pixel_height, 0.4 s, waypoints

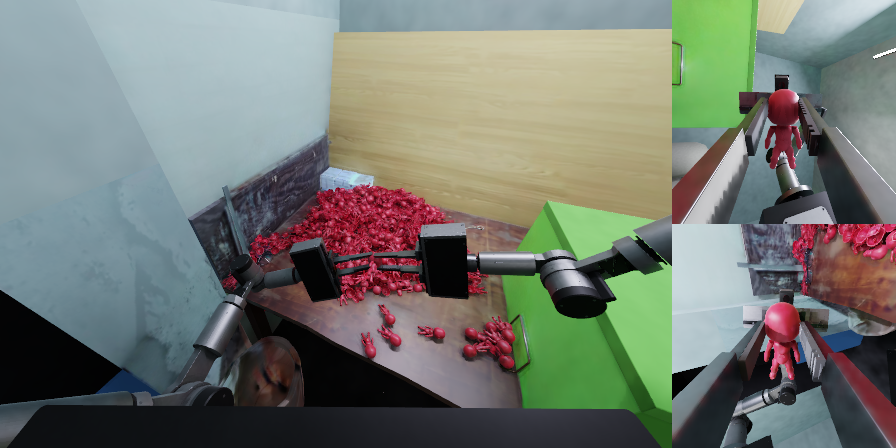R 106 399 358, -89 33 31, 28 94 -19, 29. L 80 411 371, 94 -33 -4, -31 -92 23, 26. Base. Camera 720, 0 63 78, 100 0 0

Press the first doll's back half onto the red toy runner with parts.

R380261320500500500471 L370261311501501500474 B500500500
